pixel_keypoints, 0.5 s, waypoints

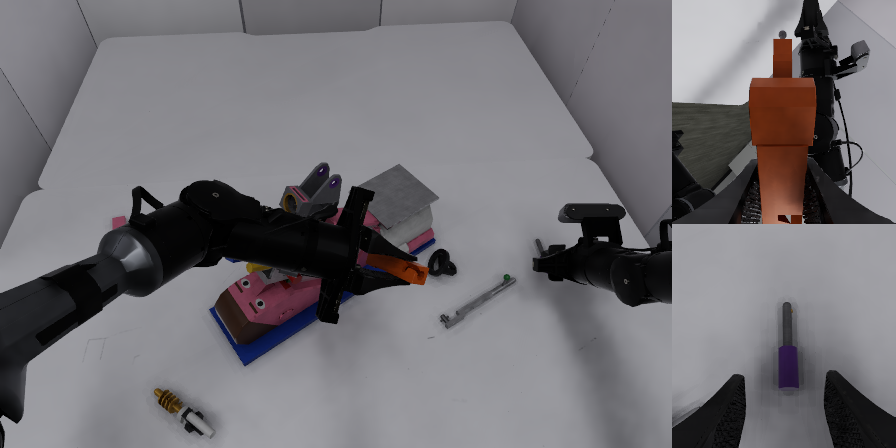R 368 55 760, 1 -3 100, 100 -1 -1, 42. L 71 48 521, 89 23 38, 28 -96 -7, 20. Camera 688, 0 -64 -77

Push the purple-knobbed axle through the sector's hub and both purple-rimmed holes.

R760577526700564522740564522 L465530500566552501560577499
